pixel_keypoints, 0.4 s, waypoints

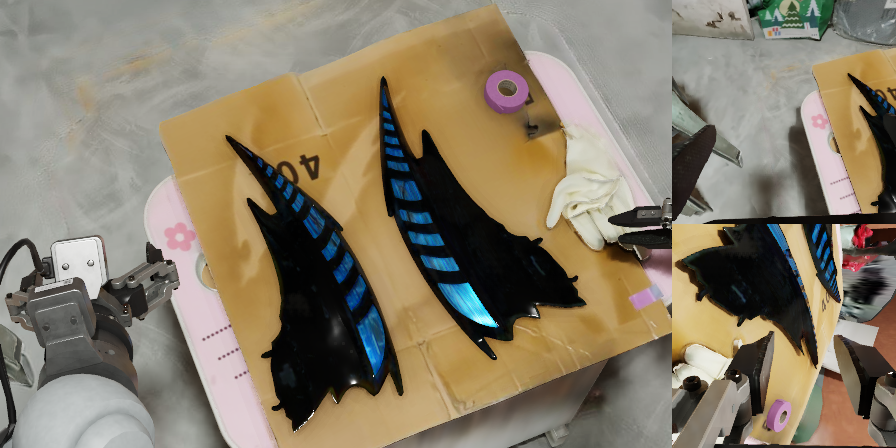R 328 6 1246, -86 3 50, -46 -48 -75, 41. L -228 32 1035, -17 -39 90, 97 -20 10, 100. Camera 1271, 0 -43 -90

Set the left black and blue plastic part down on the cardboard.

R885488478804514481789472477 L258638500326529500197570500
